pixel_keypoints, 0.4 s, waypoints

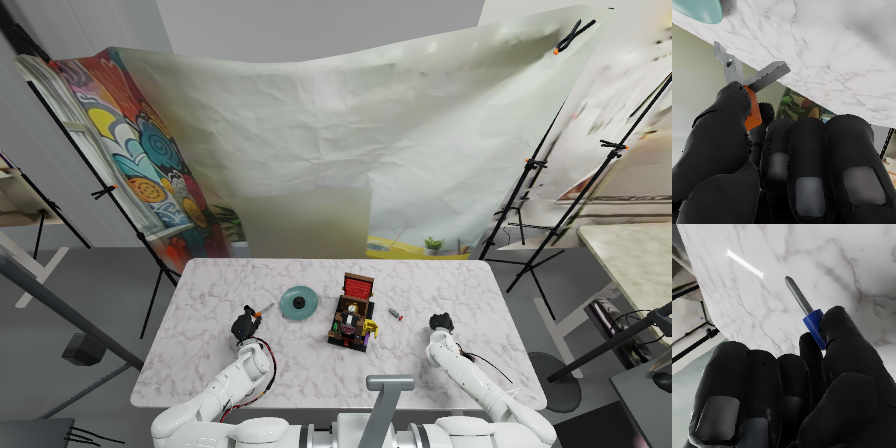R 451 455 1306, 5 58 81, -30 79 -54, 12, tips 25 -142 204, 33 -147 186, 12 -122 113, 25 -126 115, 25 -115 98. L -333 384 1271, 47 -24 85, -83 -44 34, 14, tips -8 155 186, 2 165 190, -9 130 109, -4 127 98, 8 126 85. Camera 1320, 1 -69 -73

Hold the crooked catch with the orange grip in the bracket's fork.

R607652473598654479597662486r500500500l500500500 L403646470426628469428632471t500500500
